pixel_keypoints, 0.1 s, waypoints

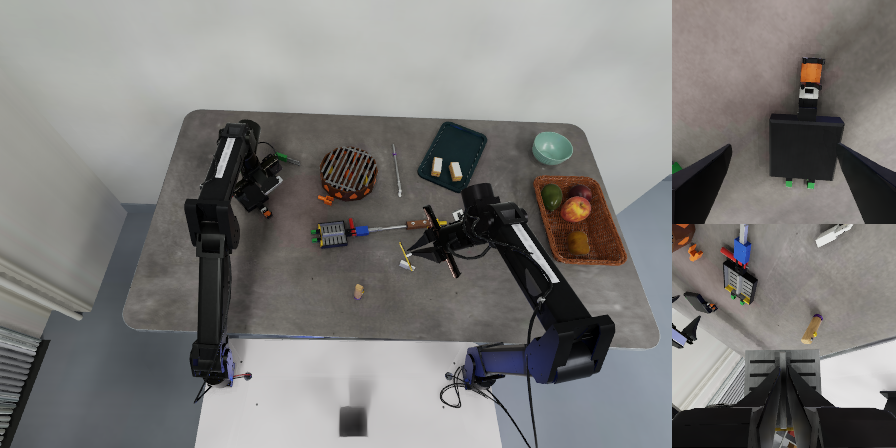R 177 62 872, -71 29 64, 40 91 3, 5. L -229 -103 1108, 2 43 90, -73 62 -28, 86. Camera 979, 2 -49 -87

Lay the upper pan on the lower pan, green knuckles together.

R623519500574534500577545499 L412419505405471501436437505
